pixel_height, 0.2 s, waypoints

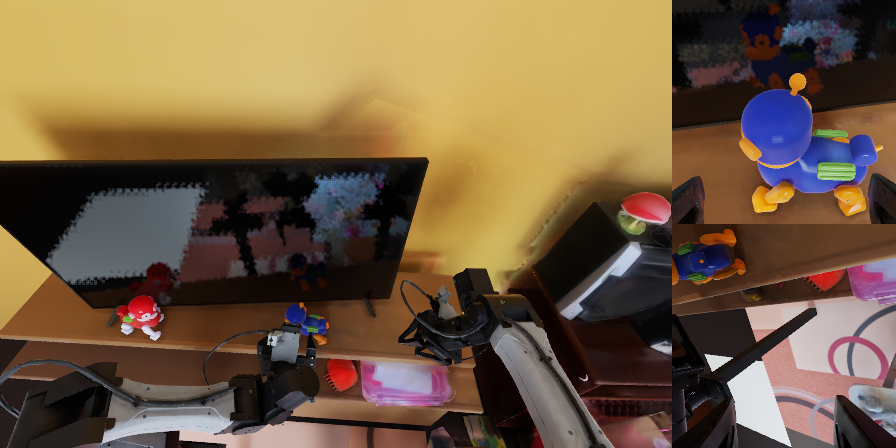R 180 638 263, -57 81 13, 76 59 -28, 49. L -93 701 308, 7 34 94, 100 2 -8, 83. Camera 836, 1 71 70, 100 -2 0

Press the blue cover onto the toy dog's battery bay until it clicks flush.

R412344198500500500501 L291335150503497494500
